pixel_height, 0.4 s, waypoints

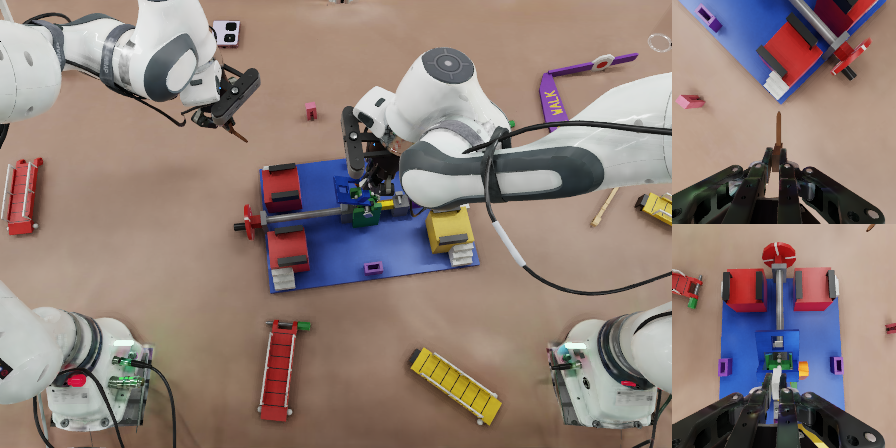R 60 836 408, -24 97 -2, -14 -2 99, 10. L -244 858 560, 4 100 0, -60 2 -80, 9. Camera 1027, -1 94 35, 100 1 0

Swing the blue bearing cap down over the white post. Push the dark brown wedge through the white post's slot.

R367181193499500501490 L225113190501542505491
